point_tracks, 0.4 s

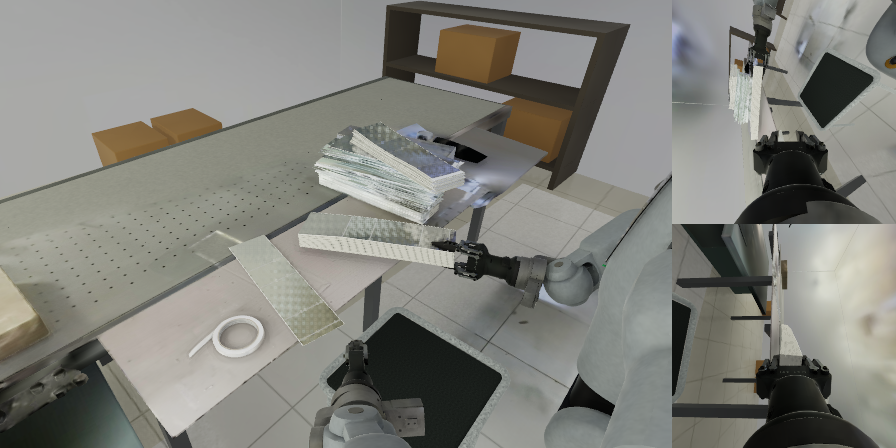R 242 68 1014, -91 -22 36, -2 -84 -55, 43. L 41 242 778, 6 -9 99, 6 99 9, 41. Camera 688, 0 -82 -57
0: (485.8, 264.1, 0.971)
1: (433.6, 261.7, 1.031)
2: (436.5, 241.2, 0.997)
10: (357.7, 383.1, 0.659)
11: (358.9, 368.7, 0.781)
12: (357.0, 337.1, 0.775)

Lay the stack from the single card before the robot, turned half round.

0: (457.6, 269.0, 0.976)
1: (412.1, 253.1, 1.042)
2: (412.9, 246.8, 1.031)
10: (355.4, 353.3, 0.700)
11: (353.1, 353.9, 0.816)
12: (350.5, 332.6, 0.821)
